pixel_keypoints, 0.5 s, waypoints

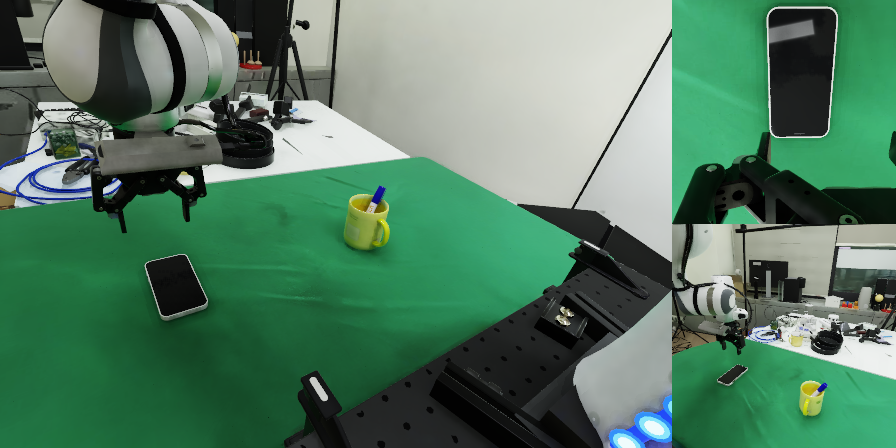R -284 2 565, -17 82 55, -83 18 -53, 88. Camera 459, 13 -84 -53

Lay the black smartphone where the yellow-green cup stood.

R322398484368495485290515479
